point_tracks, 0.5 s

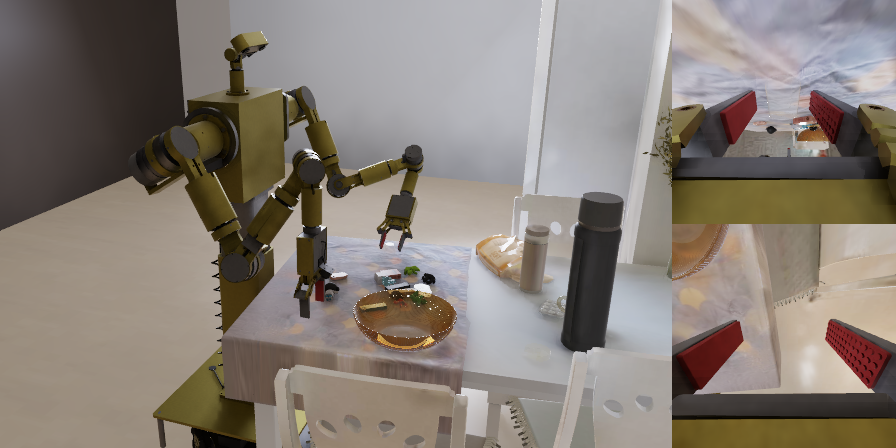R -57 206 1575, 0 94 33, -35 31 -88, 83. L 189 77 2253, -30 84 -45, 92 13 -37, 58. Camera 871, 0 -94 -34
0: (312.3, 263.4, 1.535)
1: (320.6, 300.2, 1.620)
2: (304.4, 318.3, 1.529)
10: (399.3, 217.3, 2.307)
11: (401.2, 247.9, 2.239)
12: (379.8, 244.7, 2.268)

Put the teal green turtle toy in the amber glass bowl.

0: (312.2, 263.5, 1.535)
1: (320.5, 300.3, 1.620)
2: (304.3, 318.4, 1.529)
10: (402.0, 205.1, 2.313)
11: (403.3, 235.1, 2.246)
12: (383.5, 232.3, 2.273)
